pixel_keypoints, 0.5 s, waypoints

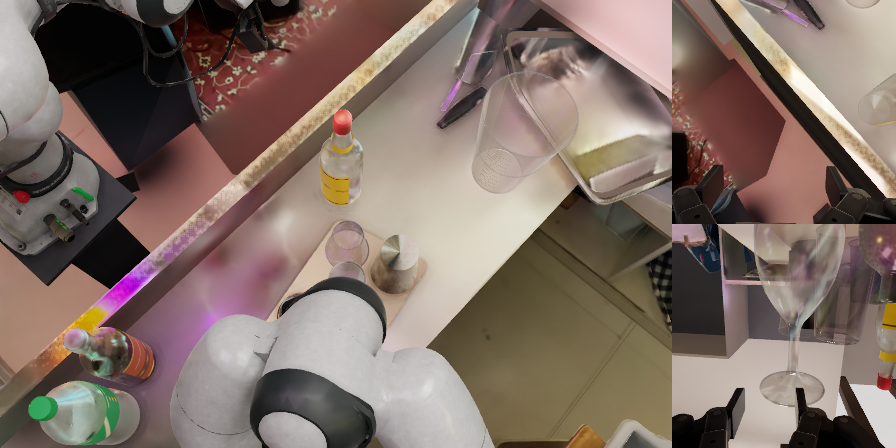R -13 223 1026, 73 -68 11, -68 -69 25, 46. L -114 -332 1074, 30 18 94, 10 97 -21, 86. Camera 1213, 0 -32 -95

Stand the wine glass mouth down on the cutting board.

R439823457510760457483716456 L400148500434247499430157500
